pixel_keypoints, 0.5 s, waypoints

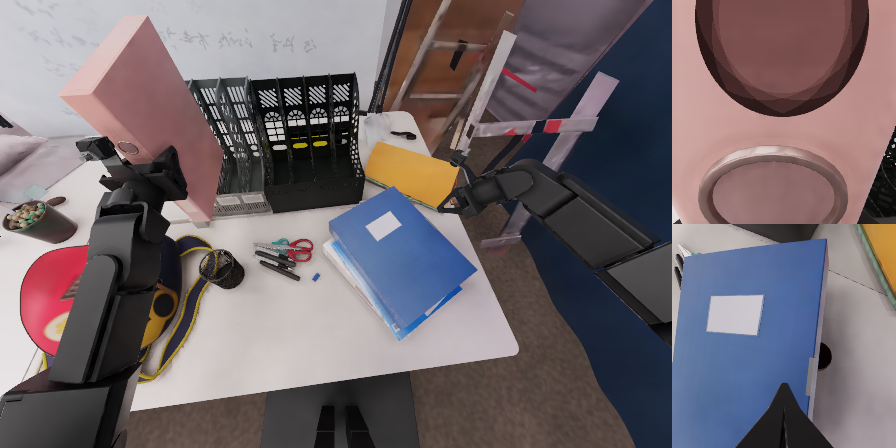R 264 -39 564, -53 29 80, 71 -36 60, 0. L -330 -133 426, -11 -86 50, 99 -10 5, 41. Base. Camera 673, 1 -50 -87

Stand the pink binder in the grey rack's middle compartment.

R646444594598471586602469582 L321440612341373593331374598 B500500500
